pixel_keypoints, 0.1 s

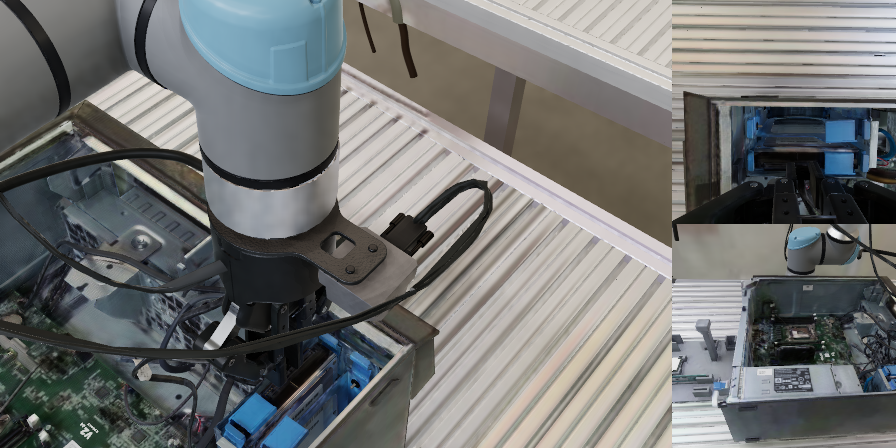R -40 97 642, -2 66 75, -64 57 -52, 13. Camera 729, 0 -67 -74

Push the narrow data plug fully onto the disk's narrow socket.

R440550508454693502435720512
